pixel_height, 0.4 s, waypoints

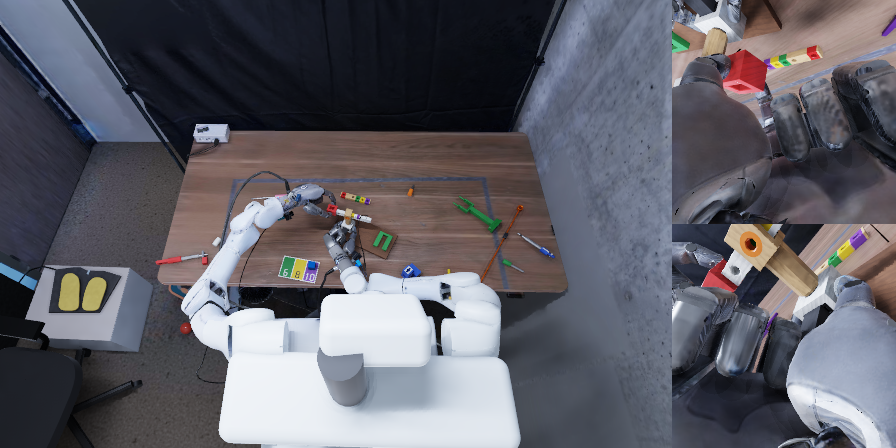R 13 1283 695, 45 0 89, 89 2 -45, 38, tips -54 -141 240, -51 -190 240, -25 -147 137, -3 -149 133, 15 -155 126. L -46 1207 720, 47 87 -11, 23 0 97, 25, tips -71 150 226, -72 185 227, -35 153 129, -16 156 127, 5 164 120. Camera 1321, -2 88 48, 100 2 0

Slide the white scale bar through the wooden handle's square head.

R347227035500499500462i500501500 L334211113500501499475i500500500r500500500
